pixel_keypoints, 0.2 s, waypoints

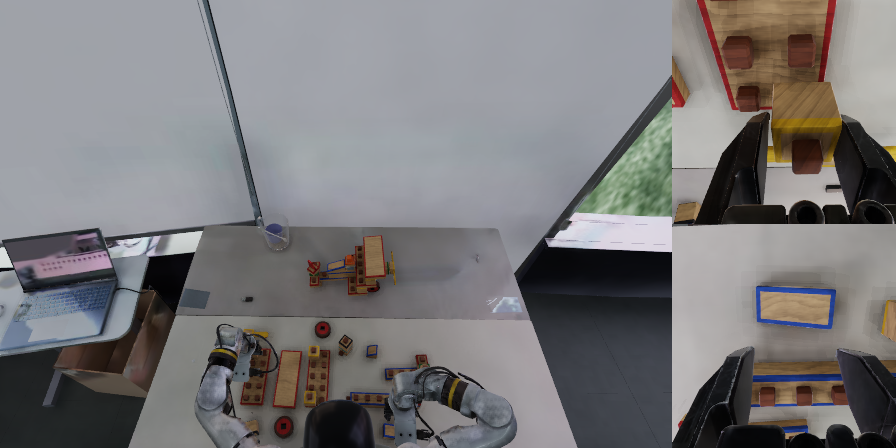R 159 491 891, 1 75 67, -100 -3 5, 45. L -251 380 1051, 3 44 90, -100 -2 5, 31. Camera 1086, -2 -65 -76

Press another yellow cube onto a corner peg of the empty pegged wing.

R568758500577788500548786500 L407682502414689501420690502
